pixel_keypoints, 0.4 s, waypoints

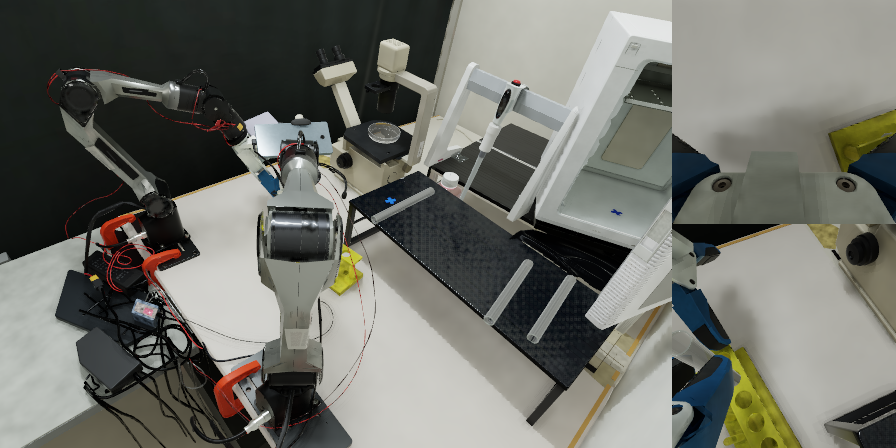R -109 -83 982, -19 7 98, 98 -10 19, 17. L -167 -101 1129, 44 53 72, 46 56 -69, 142. Camera 761, 7 -74 -67

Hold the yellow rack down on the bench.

R459437506451451506459449503 L412407503448473504427429503
